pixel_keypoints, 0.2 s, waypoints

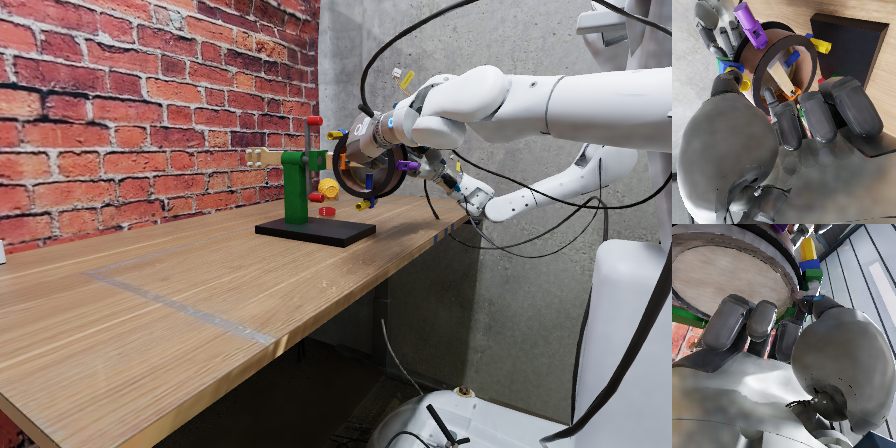R 166 -209 895, -48 -3 -88, 84 26 -47, 0, tips -52 -162 219, -56 -165 222, -30 -140 134, -6 -137 139, 10 -146 127. L 112 -169 793, 50 18 85, -86 17 47, 35, tips -61 148 219, -60 193 219, -28 153 120, -7 157 116, 12 161 110. Camera 242, 0 -98 -22

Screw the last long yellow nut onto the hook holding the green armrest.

R584385500566368500574369500t499501500i500500500m500500500 L524340504540385501565367497t500500500i500500500m500500500r500500500
